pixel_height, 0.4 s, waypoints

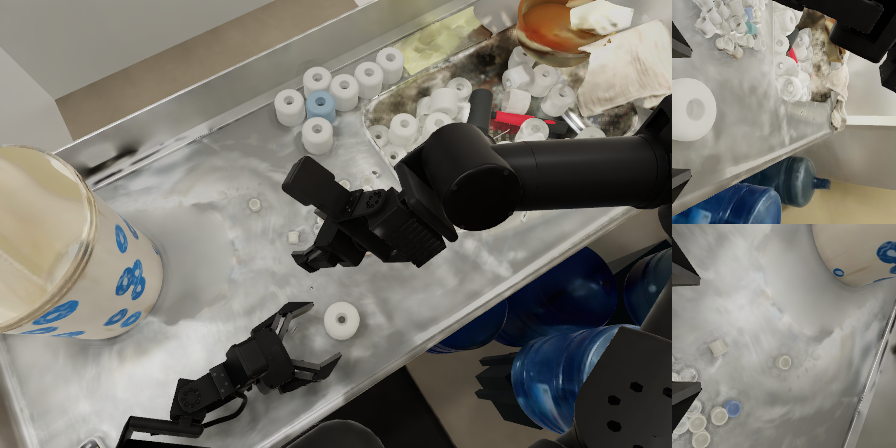R -36 642 203, -54 81 20, 42 6 90, 71. L -17 689 64, 81 35 47, 50 0 -87, 79. Camera 880, 0 94 33, 100 0 0

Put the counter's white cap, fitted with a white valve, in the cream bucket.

R288225227474534499501 L323331191500500500501
